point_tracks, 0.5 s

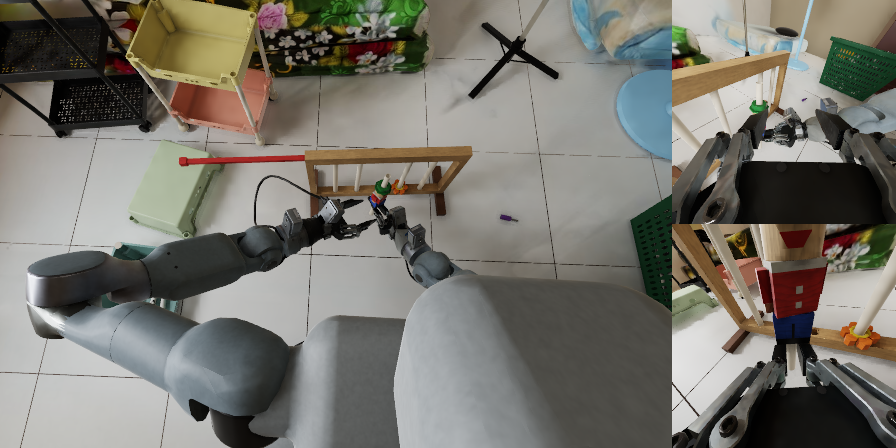R 126 -60 1168, -45 -61 65, 89 -38 25, 15. L 81 -34 940, 85 -30 44, 49 75 -44, 65. Camera 1201, 0 -28 -96
0: (395.7, 228.5, 1.090)
1: (370.3, 207.4, 1.164)
2: (379.7, 203.4, 1.173)
10: (327.6, 225.1, 0.888)
11: (376.2, 223.2, 0.921)
12: (358.7, 199.1, 0.959)

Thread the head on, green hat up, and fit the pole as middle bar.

0: (396.1, 224.0, 1.102)
1: (375.1, 202.2, 1.182)
2: (380.6, 200.0, 1.186)
10: (327.9, 225.2, 0.888)
11: (376.5, 223.4, 0.921)
12: (359.0, 199.2, 0.959)
